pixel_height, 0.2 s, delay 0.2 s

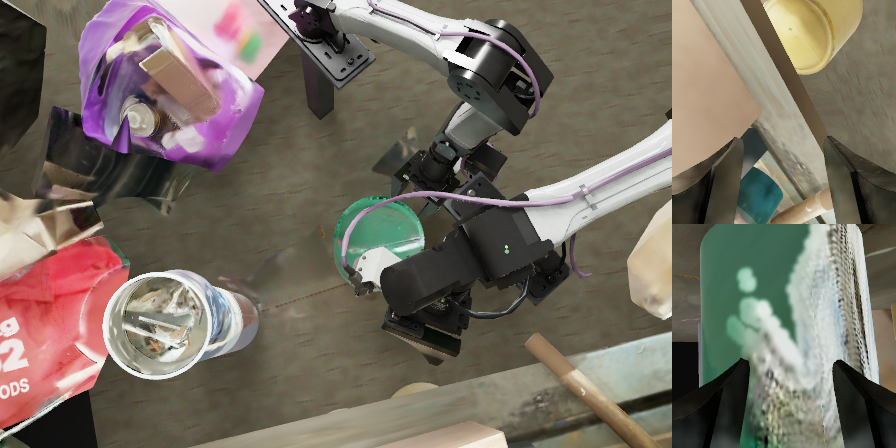R 139 1197 225, -29 85 -44, 77 -7 -63, 54. L 136 851 -22, -24 84 -48, 27 53 80, 54. Camera 1320, 0 99 16, 100 0 0

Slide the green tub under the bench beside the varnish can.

R389242151488501496499 L435340469500500500499
